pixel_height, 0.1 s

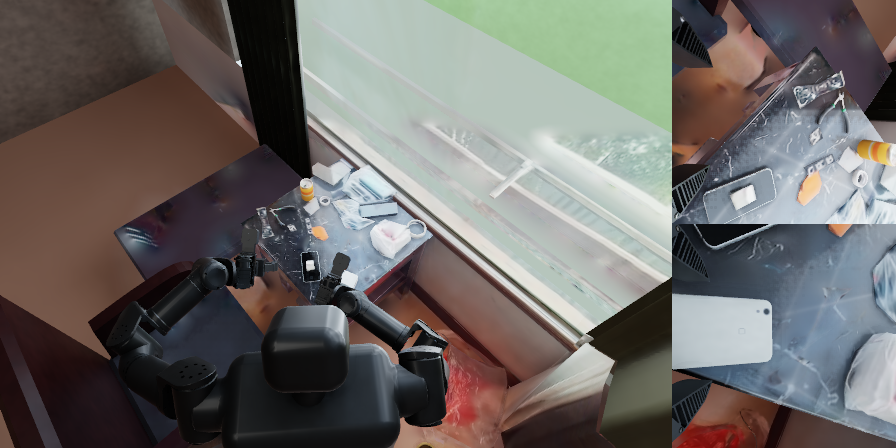R 17 1377 637, 21 87 45, 91 0 -41, 87. L -266 1263 679, 6 82 57, 99 0 -11, 87. Camera 1420, 0 83 55, 100 0 0

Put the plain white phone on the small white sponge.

R342288043500500500501 L262263157500500500501
